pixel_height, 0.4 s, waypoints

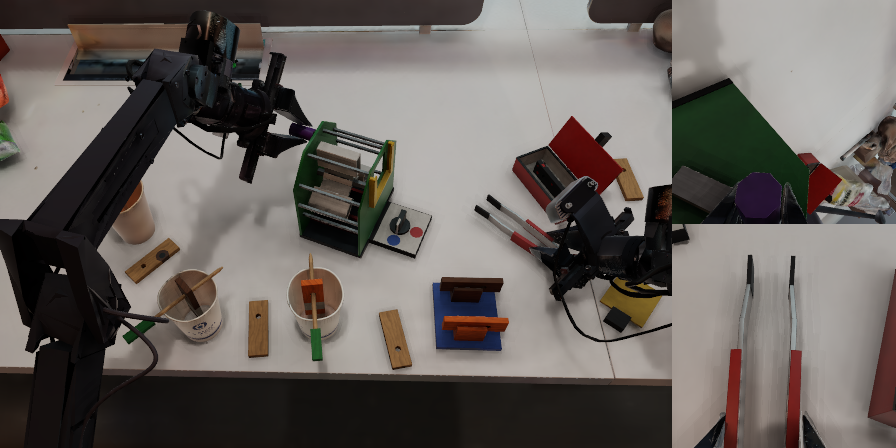R 274 690 435, -53 63 57, 73 0 68, 33. L -69 584 566, 60 72 35, 31 -61 73, 18. Camera 711, -3 82 57, 100 4 0

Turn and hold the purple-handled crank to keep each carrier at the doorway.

R545248017501499500523 L303133126499500500488
